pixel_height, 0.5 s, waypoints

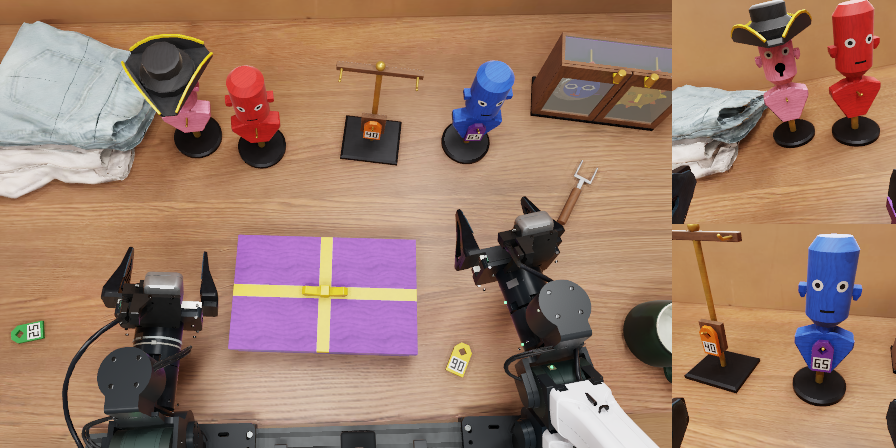R 218 734 273, -22 13 97, 97 2 22, 91. L -221 723 204, -1 11 99, 98 18 -1, 91. Camera 899, 0 94 33, 100 0 0

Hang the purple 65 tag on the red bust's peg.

R482158093485522496471
